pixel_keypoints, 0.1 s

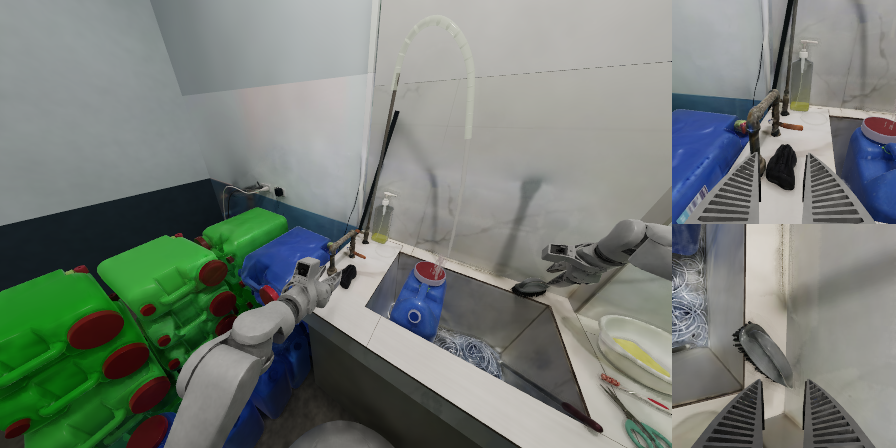R 793 196 691, 30 50 81, 45 -83 34, 45. L -16 159 625, 36 -10 93, 92 20 -34, 50. Base. Camera 637, 0 -87 -50

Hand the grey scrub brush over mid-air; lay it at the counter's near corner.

R735565514710594510711566515 L479593500506577497485567503 B500500500
